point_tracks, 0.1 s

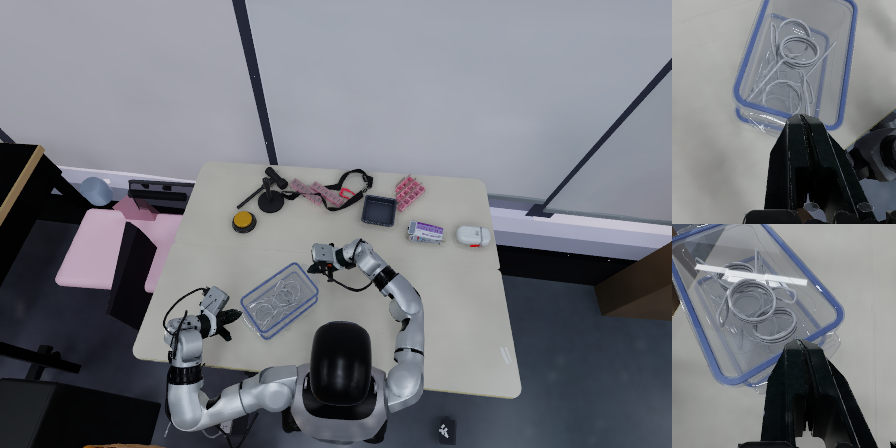R -72 133 1077, -81 38 44, -13 -86 50, 0. L -255 233 982, 57 -4 82, 77 40 -50, 0. Camera 1175, 1 -49 -87
0: (345.4, 256.1, 1.024)
1: (311.2, 273.8, 1.073)
2: (310.5, 267.4, 1.082)
10: (198.3, 325.9, 0.884)
11: (240.6, 315.7, 0.977)
12: (235.8, 311.7, 0.987)

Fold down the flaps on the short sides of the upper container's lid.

0: (345.4, 256.1, 1.024)
1: (311.3, 273.8, 1.073)
2: (310.6, 267.3, 1.083)
10: (197.8, 326.5, 0.884)
11: (239.9, 316.4, 0.978)
12: (235.0, 312.5, 0.988)
